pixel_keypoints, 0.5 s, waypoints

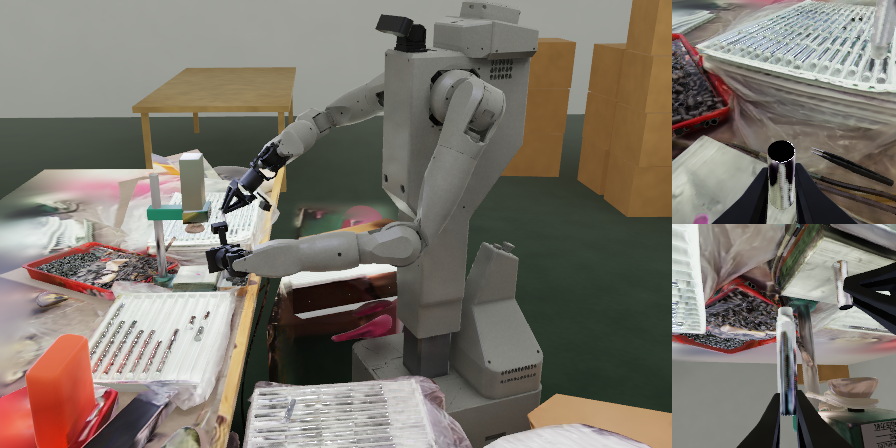R -333 -45 2032, -66 75 -7, 40 28 -87, 10. L -357 93 1984, -47 -5 88, 87 -19 45, 16. Camera 840, 0 -94 -34

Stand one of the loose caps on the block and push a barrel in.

R410444481382488480384491483 L394555503385548502376551504
